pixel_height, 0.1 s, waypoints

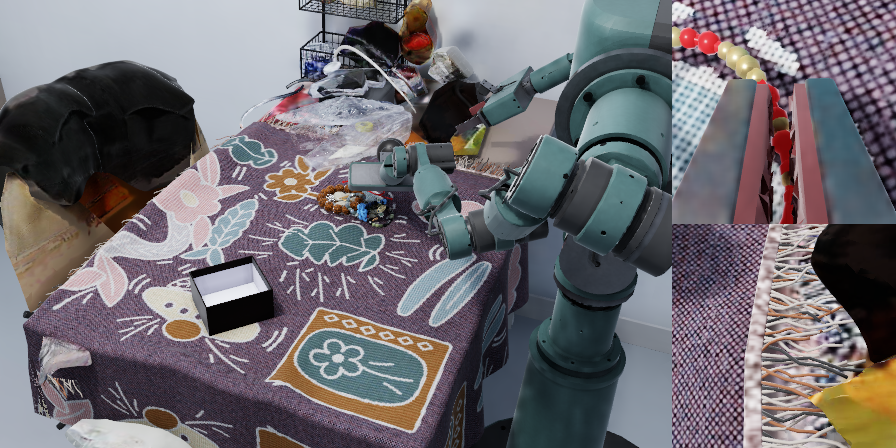R 282 752 1478, -71 63 31, 41 2 91, 86. L 97 845 1358, -4 65 76, 100 3 3, 3. Camera 876, 0 57 82, 100 0 0

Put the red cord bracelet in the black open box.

R470119122500500500500 L379174068499500500497
